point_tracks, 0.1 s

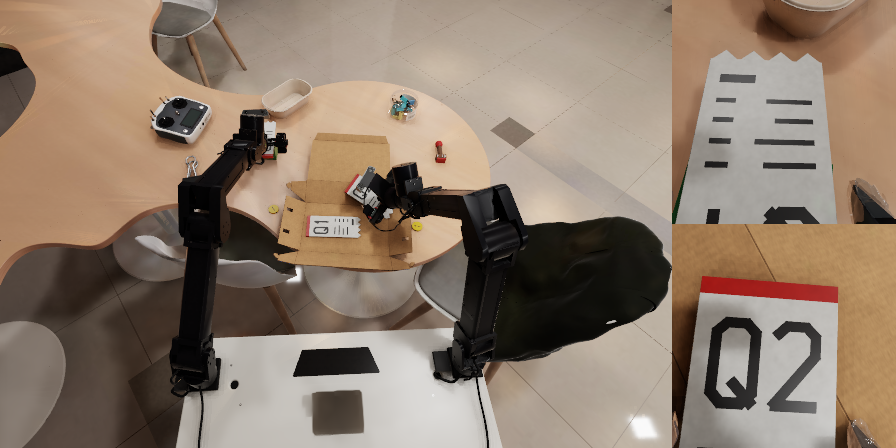R 112 -84 1043, -44 -11 89, 56 -81 17, 82. L -230 -261 1117, -2 -33 94, 100 -2 1, 87. Camera 875, 1 -53 -85
0: (397.9, 197.7, 0.936)
1: (364.4, 209.5, 1.034)
2: (383.0, 182.3, 1.052)
10: (255.9, 146.4, 1.003)
11: (280.3, 141.5, 1.117)
12: (246.3, 142.1, 1.116)

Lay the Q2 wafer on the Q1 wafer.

0: (397.9, 197.7, 0.936)
1: (364.9, 208.9, 1.035)
2: (382.6, 183.1, 1.051)
10: (256.0, 146.8, 1.005)
11: (279.4, 141.9, 1.119)
12: (247.4, 142.5, 1.117)
